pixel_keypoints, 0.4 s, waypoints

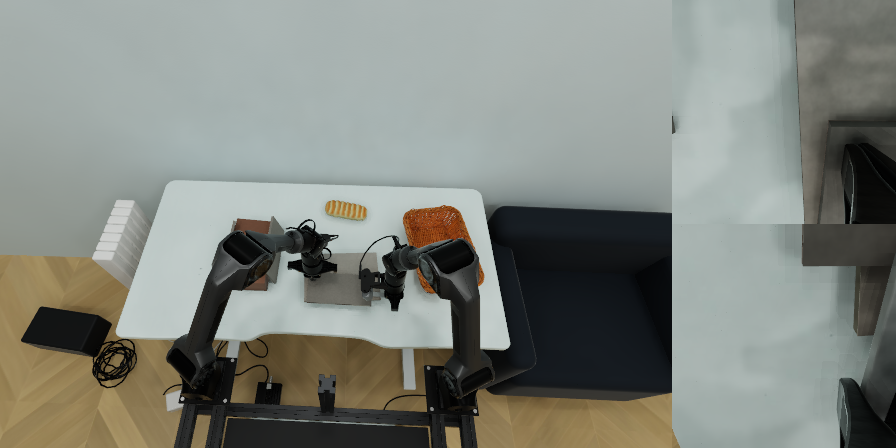R 174 222 1155, 9 57 82, 5 -83 56, 14. L -70 162 1167, -2 52 85, 100 5 -1, 0. Camera 1138, 1 -52 -85

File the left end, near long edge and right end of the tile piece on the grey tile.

R557598488556629490556617486 L476553502481579501474578502
